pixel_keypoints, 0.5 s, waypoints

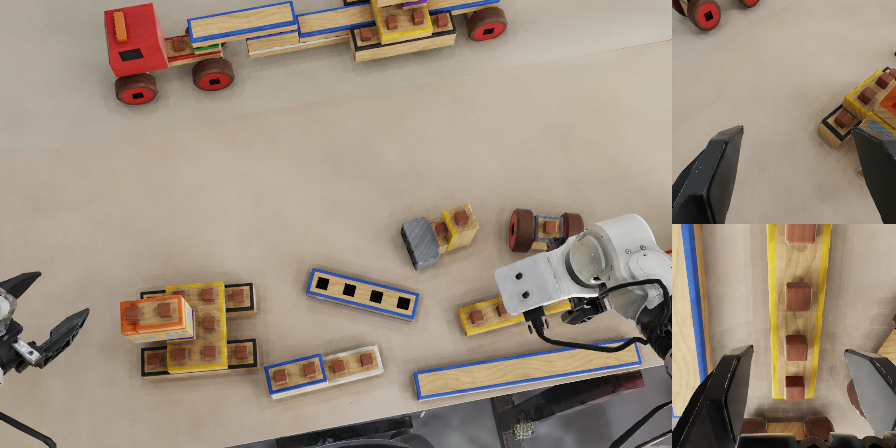R 252 76 916, -1 32 95, -28 -91 30, 55. L -285 75 827, 49 -51 70, 82 55 -18, 62. Camera 929, 0 -32 -95

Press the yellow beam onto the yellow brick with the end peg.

R758561503738655501713557504 L134722500254645499190574500
